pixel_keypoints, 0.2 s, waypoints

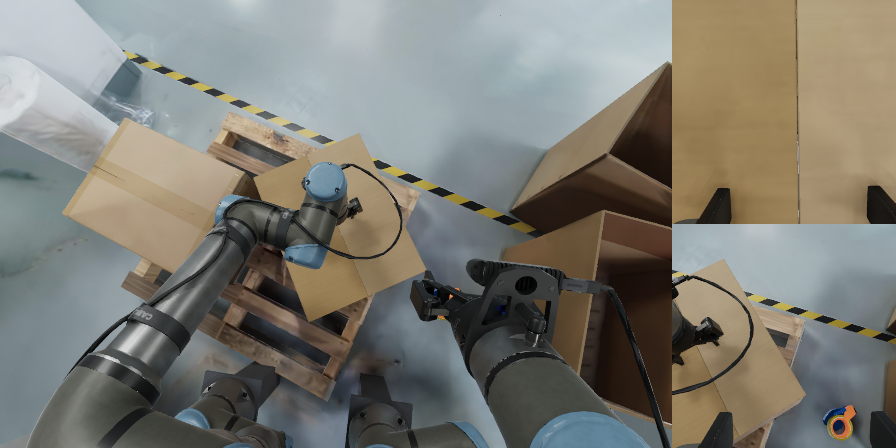R 183 84 470, 10 -27 96, 99 11 -7, 88. L -1 -5 870, 6 22 97, 92 -39 3, 88. Camera 1322, -6 -22 -97

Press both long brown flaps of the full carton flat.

L497479483517484485481508485
